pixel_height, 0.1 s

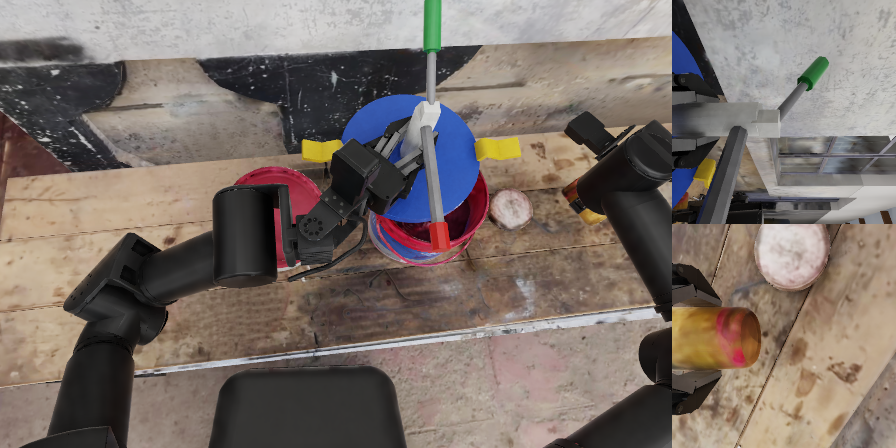R 567 768 334, 19 98 5, 82 -19 55, 64. L 144 503 311, 68 -1 73, 73 -2 -68, 30. Camera 865, 5 94 33, 100 -5 0

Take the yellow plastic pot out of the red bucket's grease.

R596212065494518495487 L453146350500496502470
